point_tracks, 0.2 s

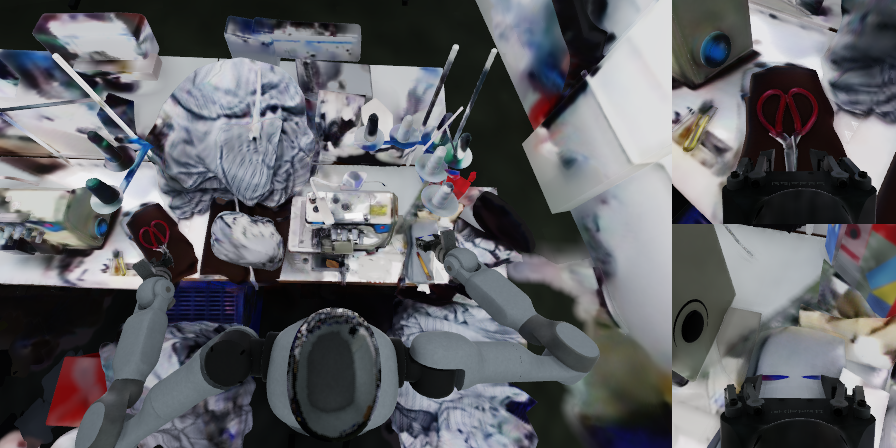R 348 50 1353, -12 -25 96, 98 -20 7, 68. L -650 117 1273, -40 -31 86, 83 -53 19, 42. Camera 1348, 1 -33 -94
0: (437.0, 246.3, 1.237)
1: (413.9, 239.1, 1.350)
2: (435.3, 234.6, 1.356)
10: (158.6, 269.3, 1.169)
11: (167.8, 251.1, 1.279)
12: (152.2, 260.2, 1.267)

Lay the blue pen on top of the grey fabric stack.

0: (436.9, 245.9, 1.237)
1: (418.1, 237.8, 1.350)
2: (430.8, 235.1, 1.354)
10: (158.6, 269.3, 1.170)
11: (167.8, 251.1, 1.279)
12: (152.3, 260.2, 1.267)
